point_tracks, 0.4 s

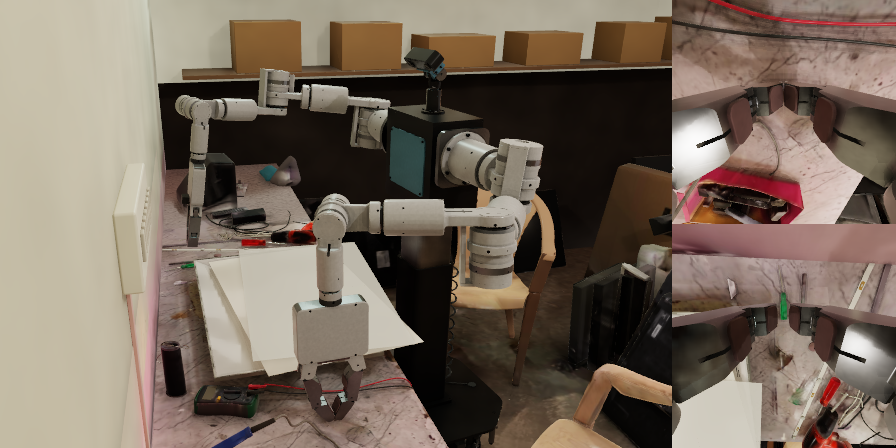R -487 64 2113, -14 94 31, -25 -34 91, 28. L -8 424 1380, 0 94 35, 97 -9 23, 15. Base. Camera 876, 0 -94 -34
0: (194.4, 209.4, 2.075)
1: (192.2, 245.7, 2.091)
2: (191.6, 240.5, 2.135)
10: (332.1, 369.4, 1.339)
11: (340.1, 414.7, 1.384)
12: (324.7, 417.2, 1.376)
base: (0.000, 0.000, 0.000)

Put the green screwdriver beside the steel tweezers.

0: (194.4, 209.4, 2.075)
1: (192.3, 246.0, 2.088)
2: (191.7, 240.2, 2.137)
10: (332.0, 369.3, 1.339)
11: (340.2, 414.6, 1.385)
12: (324.7, 417.2, 1.376)
